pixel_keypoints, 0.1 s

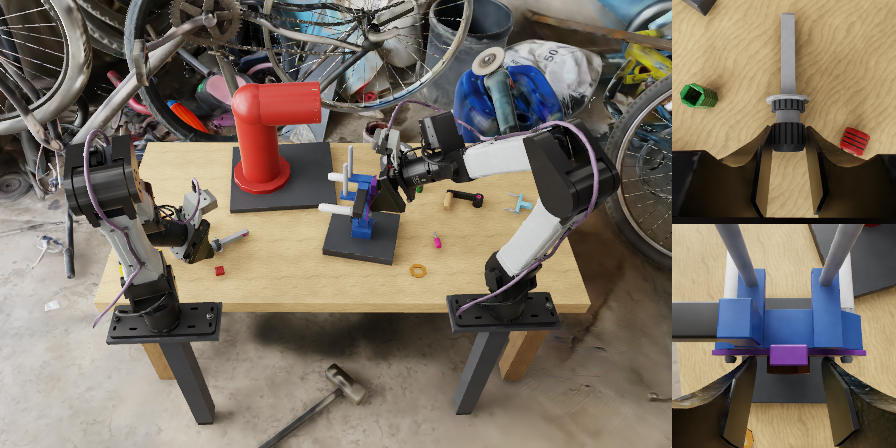R 88 -60 1188, -85 19 49, 21 -73 65, 57. L -290 55 1244, 60 5 80, 65 55 -53, 28. Camera 1402, 0 -66 -75

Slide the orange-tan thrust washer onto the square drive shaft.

R599443497545481498549447496 L326535494374542499369534488
